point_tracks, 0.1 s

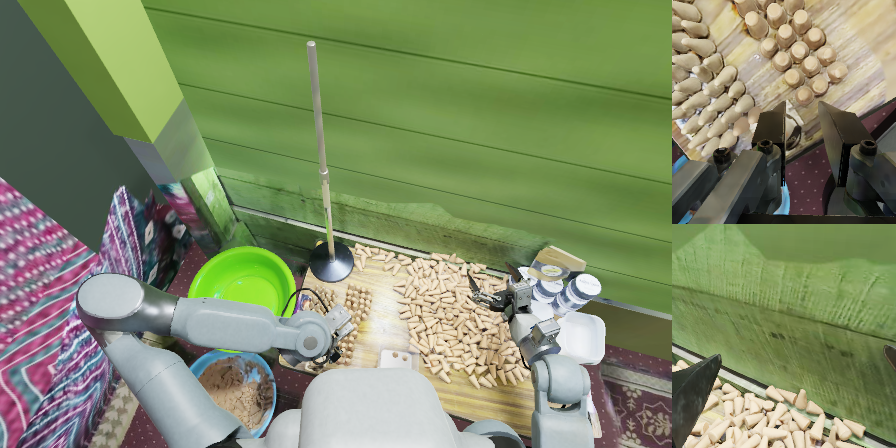R 376 109 1007, -24 -69 68, 96 -25 9, 101. L -9 326 1055, 16 37 92, 66 65 -37, 20. Camera 1176, -2 -50 -87
0: (512.3, 307.1, 0.925)
1: (463.6, 273.7, 1.001)
2: (508.6, 261.1, 1.013)
10: (324.1, 343.8, 0.945)
11: (337.5, 354.1, 1.047)
12: (327.4, 342.2, 1.062)

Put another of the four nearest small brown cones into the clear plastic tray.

10: (303.9, 347.2, 0.964)
11: (318.7, 357.6, 1.066)
12: (309.0, 345.9, 1.081)
